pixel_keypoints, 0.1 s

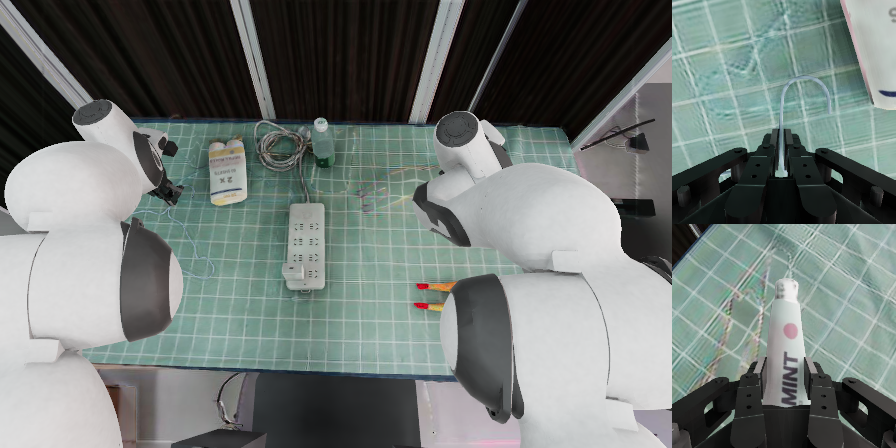R 320 -114 926, 35 14 92, 55 77 -33, 32. L -426 -63 946, 1 41 91, 97 22 -10, 5. Camera 884, -2 -41 -91

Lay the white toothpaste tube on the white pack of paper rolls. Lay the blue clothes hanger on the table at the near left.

R612419465613435465618444476 L308453459334489464328488463
